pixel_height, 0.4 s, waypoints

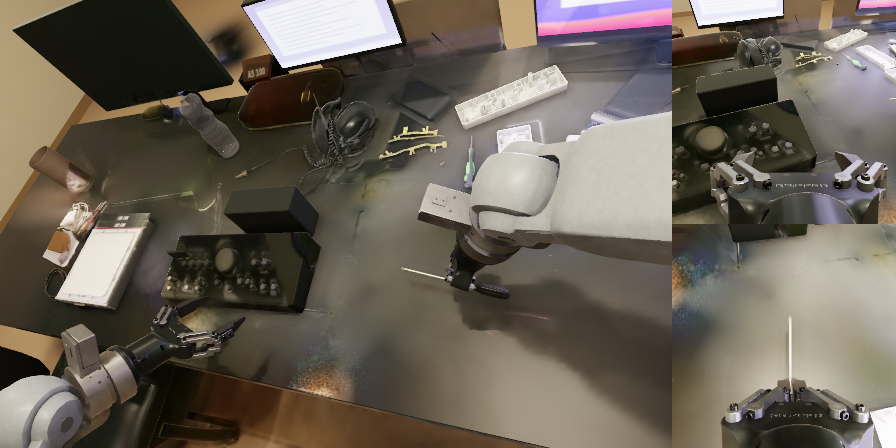R -99 658 313, -41 89 17, 39 0 92, 4. L -465 563 292, 40 62 67, 85 2 -52, 96. Camera 710, -35 76 55, 91 41 0

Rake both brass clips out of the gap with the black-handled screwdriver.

R442272058499531517496 L243298147503499498491
